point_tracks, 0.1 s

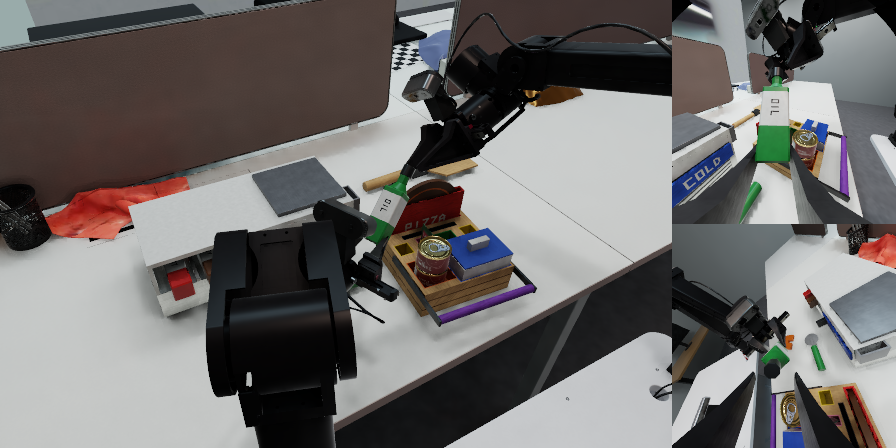R 122 -86 714, -77 62 -15, -27 -11 96, 43. L 54 21 702, 61 -51 61, 79 40 -46, 32. Camera 631, 0 -76 -65
0: (477.2, 117.7, 0.731)
1: (427.9, 165.4, 0.684)
2: (409.5, 165.7, 0.744)
10: (321.6, 287.0, 0.630)
11: (388.4, 246.0, 0.691)
12: (358.9, 231.3, 0.714)

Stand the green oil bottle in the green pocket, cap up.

0: (473.0, 121.3, 0.728)
1: (423.3, 169.2, 0.680)
2: (404.8, 169.2, 0.741)
10: (321.6, 287.0, 0.630)
11: (379.1, 241.4, 0.698)
12: (367.7, 235.7, 0.707)
